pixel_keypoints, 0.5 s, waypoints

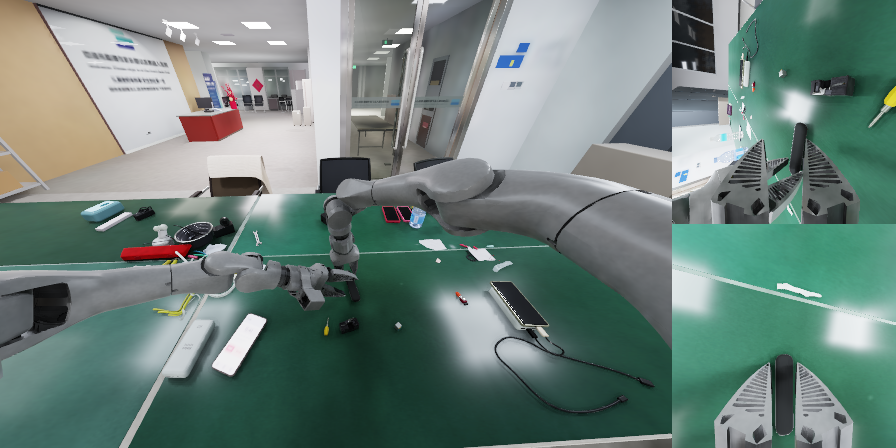R 47 203 781, 13 72 69, 96 -26 8, 42. L 41 217 675, 77 28 58, -52 80 29, 70. Base. Camera 647, -1 -81 -59

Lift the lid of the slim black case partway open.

R508548500503578499520570501 L487590525508606521519583526 B500500500
